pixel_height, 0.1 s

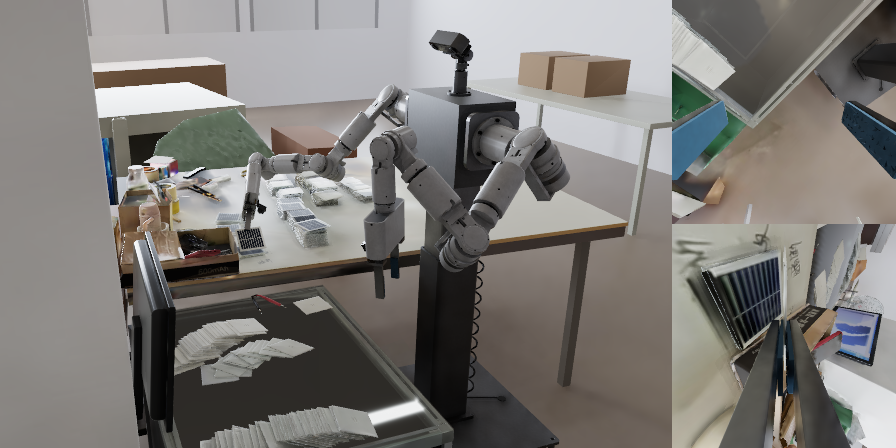R -302 783 2105, -1 55 -84, 21 -82 -54, 1. L 119 646 1378, 7 100 3, 40 -5 92, 94. Camera 921, 0 34 94, 100 0 0

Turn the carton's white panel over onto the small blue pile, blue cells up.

R247228138500500500499 L388283275500500500499
